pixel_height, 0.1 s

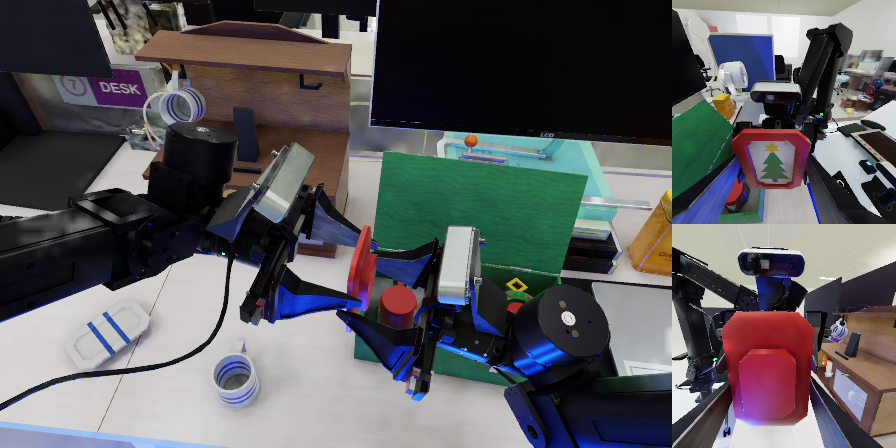R 23 379 273, -94 -21 27, 27 -1 96, 70. L 20 352 273, 95 14 -27, -27 0 -96, 70. Camera 607, 0 72 69, 100 0 0

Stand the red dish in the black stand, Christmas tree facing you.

R359288228500500500492 L356270255500500500491
